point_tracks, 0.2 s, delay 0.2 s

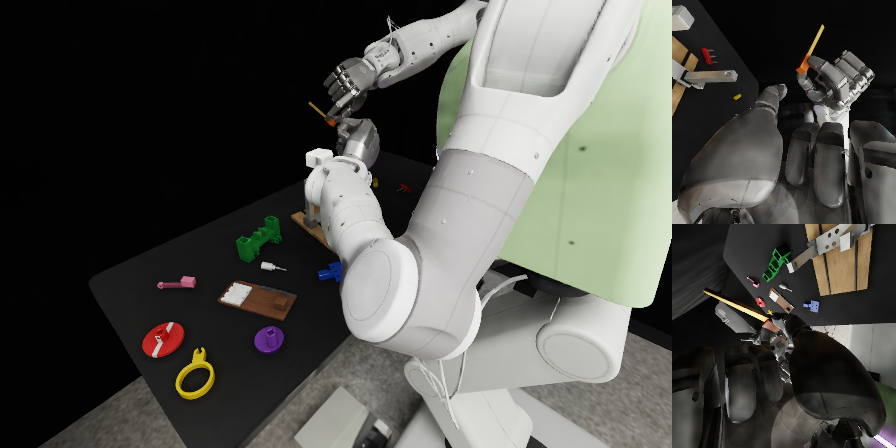R -12 -263 784, -65 72 25, 38 2 92, 13, tips -41 -85 194, -41 -105 195, -24 -79 96, -4 -83 91, 16 -88 80. L 31 -221 748, -35 -61 71, 72 -66 -21, 48, tips -48 67 199, -48 125 199, -25 76 99, -5 79 94, 14 82 85. Camera 564, 0 -82 -57
0: (362.8, 80.1, 0.754)
1: (328.5, 117.6, 0.769)
2: (333.7, 122.0, 0.799)
3: (-0.041, -0.085, 0.194)
4: (-0.041, -0.105, 0.195)
5: (-0.024, -0.079, 0.096)
6: (-0.004, -0.083, 0.091)
7: (0.016, -0.088, 0.080)
10: (369.9, 155.0, 0.663)
11: (359.1, 122.1, 0.741)
12: (338.6, 142.3, 0.756)
13: (-0.048, 0.067, 0.199)
14: (-0.048, 0.125, 0.199)
15: (-0.025, 0.076, 0.099)
16: (-0.005, 0.079, 0.094)
17: (0.014, 0.082, 0.085)

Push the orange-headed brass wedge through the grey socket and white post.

0: (362.9, 80.2, 0.754)
1: (329.6, 118.6, 0.775)
2: (332.7, 121.3, 0.793)
4: (-0.041, -0.106, 0.195)
10: (366.1, 154.6, 0.655)
11: (351.6, 120.8, 0.730)
12: (333.3, 143.4, 0.747)
14: (-0.048, 0.126, 0.200)
